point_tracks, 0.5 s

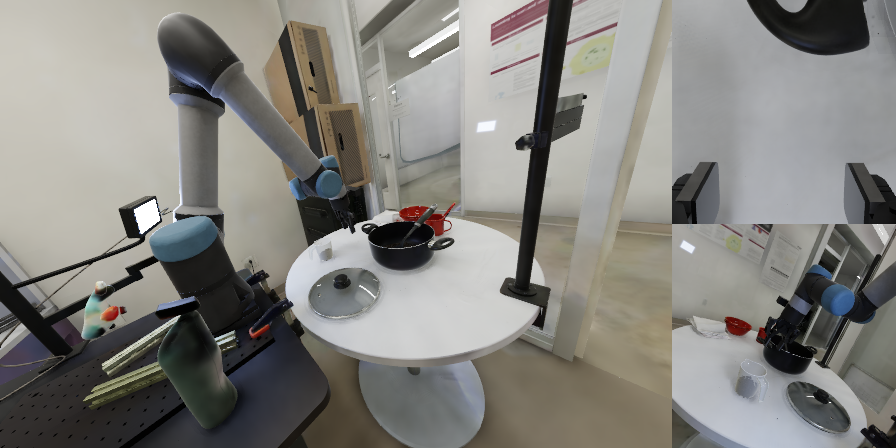R 55 15 825, 31 83 47, 49 29 -82, 50. Camera 430, -22 -92 -32
0: (340.4, 203.1, 0.768)
1: (344.4, 225.1, 0.854)
2: (353.3, 230.1, 0.796)

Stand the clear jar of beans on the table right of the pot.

0: (318.2, 210.0, 0.784)
1: (320.1, 233.0, 0.862)
2: (327.4, 238.4, 0.804)
